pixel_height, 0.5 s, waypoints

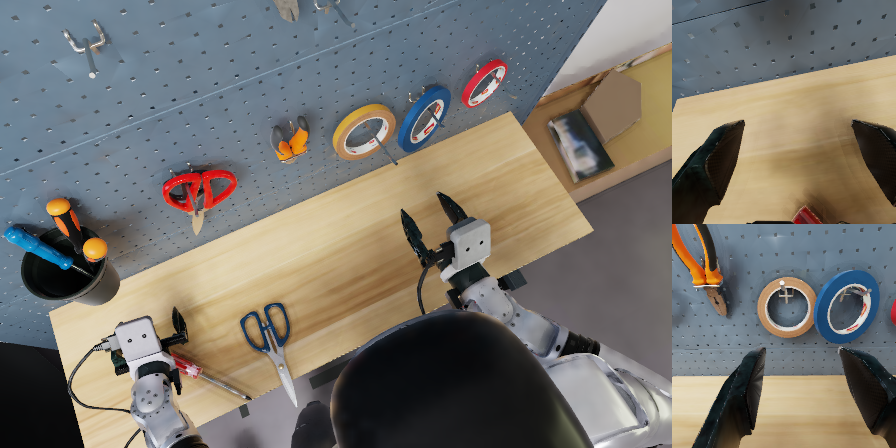R 126 600 231, -44 9 89, 90 0 44, 59. L -312 770 94, -35 52 78, 93 16 32, 82. Camera 821, 0 94 33, 100 0 0

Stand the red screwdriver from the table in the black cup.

R427210219501500499501 L150322051
